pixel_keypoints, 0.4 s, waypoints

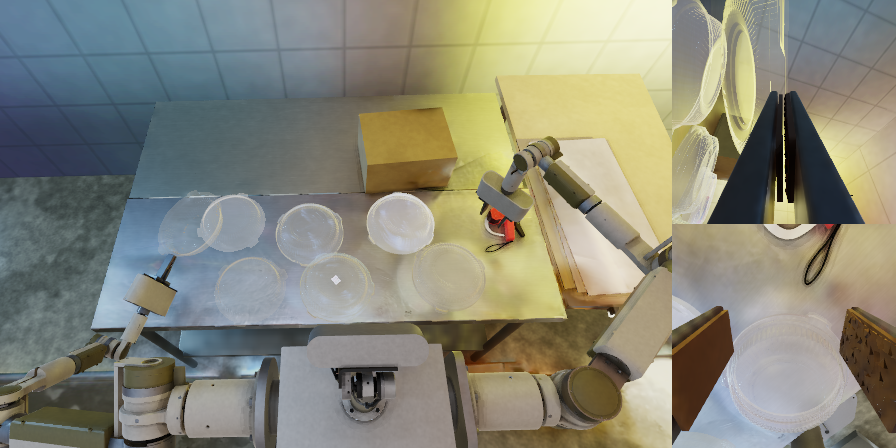R 483 -22 1276, 9 44 89, 69 62 -37, 58. L -521 110 1303, 32 -87 39, -35 -48 -80, 0. Camera 1317, -2 -50 -86

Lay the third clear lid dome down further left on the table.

R666461500646479499665500501 L278640474304590496305593490
